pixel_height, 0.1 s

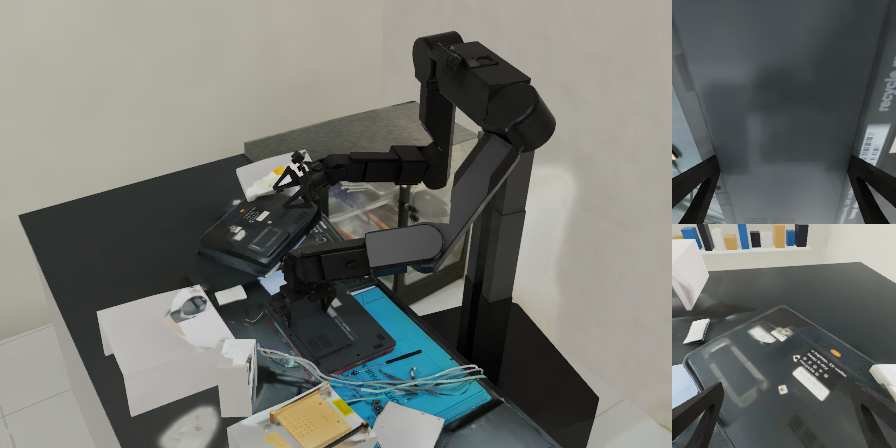R -152 1119 1773, -88 36 -31, -34 -2 94, 99. L -73 1213 1376, 4 100 -1, 87 -3 49, 97. Camera 1259, 0 56 83, 100 0 0

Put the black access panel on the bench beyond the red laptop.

R282196140 L303307074501500503490
